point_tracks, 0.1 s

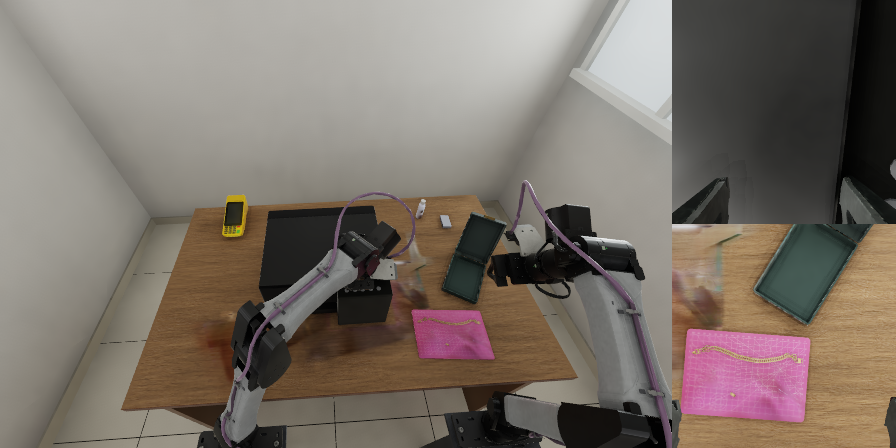R 416 113 692, -1 26 97, 100 -6 3, 90. L 57 132 803, -2 26 97, 5 97 -26, 49. Camera 898, -1 -67 -74
0: (546.6, 265.5, 0.576)
1: (488.0, 273.1, 0.690)
2: (533.1, 270.1, 0.694)
10: (360.9, 267.0, 0.687)
11: (357.5, 284.6, 0.794)
12: (355.8, 259.5, 0.812)

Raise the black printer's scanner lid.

10: (361.9, 267.1, 0.698)
11: (358.0, 284.5, 0.805)
12: (356.2, 260.2, 0.822)
